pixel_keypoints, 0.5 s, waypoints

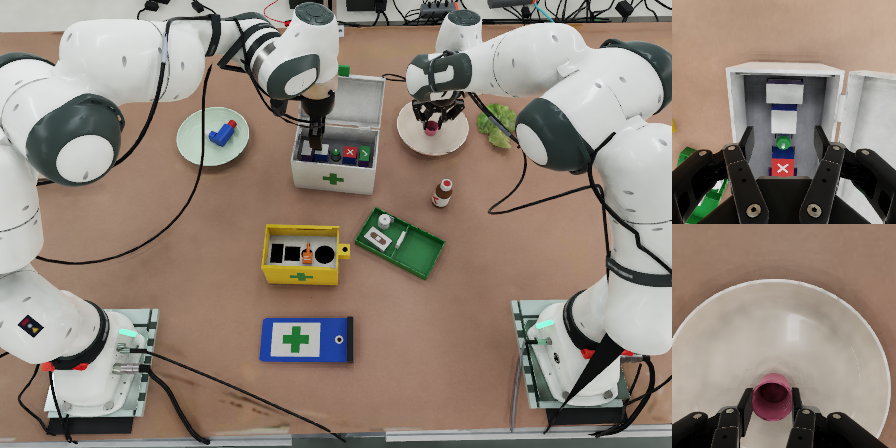R 267 -275 1286, -1 45 89, 100 -1 1, 37. L -41 -212 1126, -1 45 89, 10 -89 45, 64. Camera 1070, 0 -44 -90

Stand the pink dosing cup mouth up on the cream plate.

R603310507591354507599353506 L486325506489352507484396505
